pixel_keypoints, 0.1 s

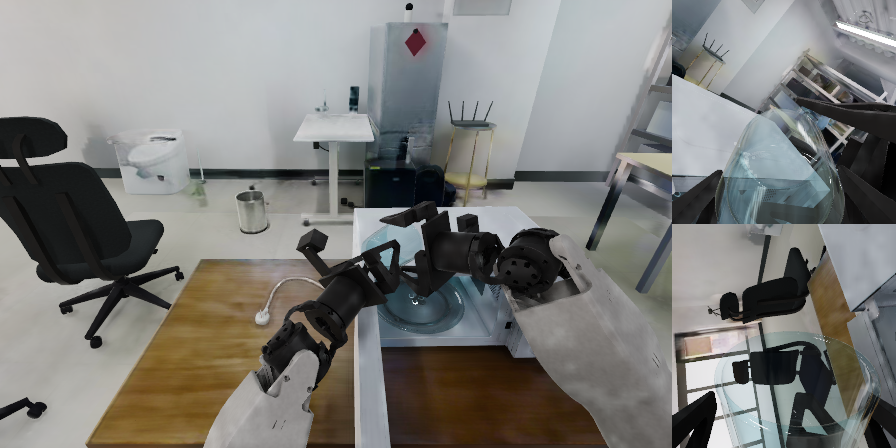R 96 35 553, -67 -5 74, 23 94 26, 88. L 70 48 537, 57 -56 61, 54 -31 -78, 69. Base. Camera 653, 0 -88 -48

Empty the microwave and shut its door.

R639545466561481468573577474 L494628466553535474525552458
